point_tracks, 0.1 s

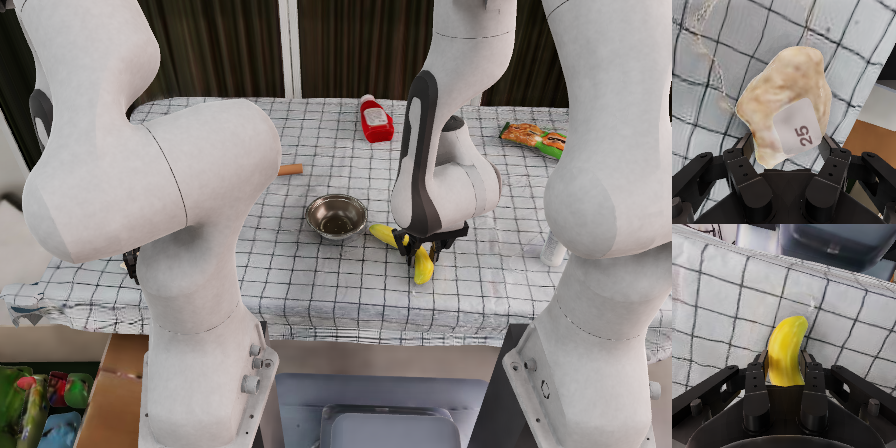R 175 68 1178, 0 71 70, -98 14 -14, 36. L -399 84 1183, 1 71 70, 30 67 -68, 73. Camera 903, 0 -71 -70
0: (428.8, 214.6, 1.094)
1: (435.5, 255.5, 1.182)
2: (409.0, 259.6, 1.174)
10: (124.2, 223.1, 1.099)
11: (141.2, 282.1, 1.152)
12: (137.9, 249.5, 1.215)

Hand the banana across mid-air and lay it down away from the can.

0: (429.5, 213.4, 1.092)
1: (427.8, 255.8, 1.177)
2: (418.1, 257.3, 1.175)
10: (124.4, 220.7, 1.095)
11: (140.7, 273.0, 1.160)
12: (138.8, 254.6, 1.197)
